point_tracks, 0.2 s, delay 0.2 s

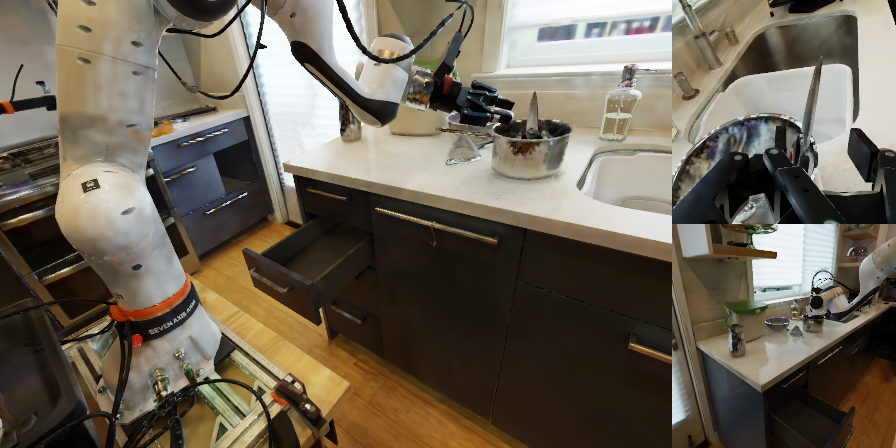R 376 -245 721, 92 33 -20, -39 74 -55, 46. Camera 377, -14 -85 -51
0: (453.5, 97.7, 0.745)
1: (509.4, 103.8, 0.739)
2: (506.4, 120.6, 0.703)

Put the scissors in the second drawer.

0: (477.7, 105.7, 0.735)
1: (533.9, 111.5, 0.732)
2: (532.5, 129.9, 0.697)
